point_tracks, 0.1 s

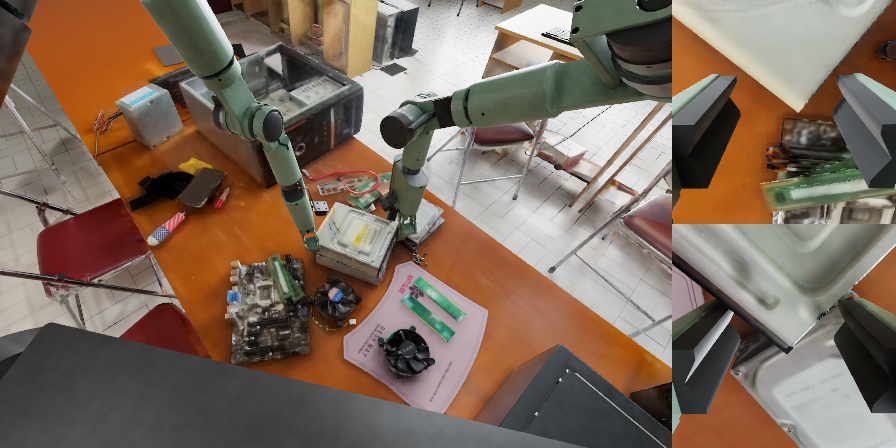R 151 7 806, -1 61 79, -29 -76 58, 48. L -57 35 770, 15 57 80, 24 77 -59, 47. Base. Head 12 52. Camera 718, 1 -61 -79
0: (404.4, 193.9, 0.711)
1: (401.5, 237.1, 0.786)
2: (390.7, 216.6, 0.826)
10: (300.6, 207.7, 0.673)
11: (315.2, 249.8, 0.750)
12: (309.8, 227.6, 0.789)
base: (0.000, 0.000, 0.000)
head: (0.208, 0.907)

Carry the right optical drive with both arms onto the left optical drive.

0: (405.9, 193.7, 0.712)
1: (403.0, 237.7, 0.785)
2: (391.4, 215.7, 0.827)
10: (300.1, 207.8, 0.672)
11: (315.0, 250.9, 0.747)
12: (309.1, 226.9, 0.790)
